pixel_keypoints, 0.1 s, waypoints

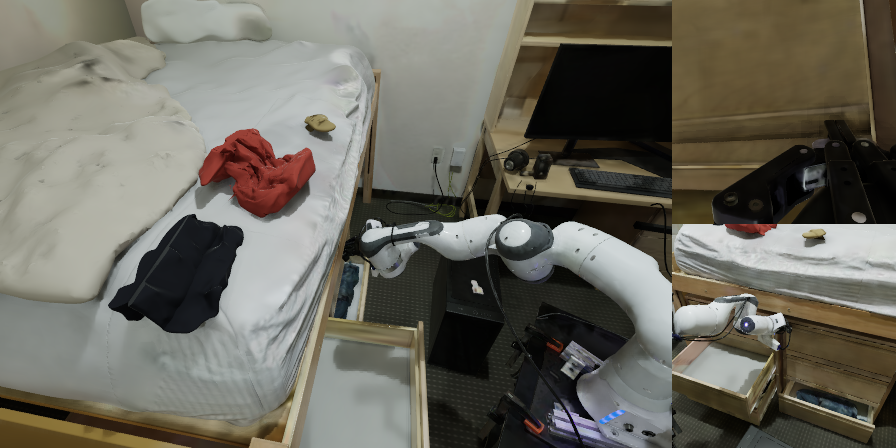R 2 103 1333, -74 17 64, -45 58 -68, 3. Camera 484, 0 -76 -65

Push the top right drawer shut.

R544527454522524473512544440
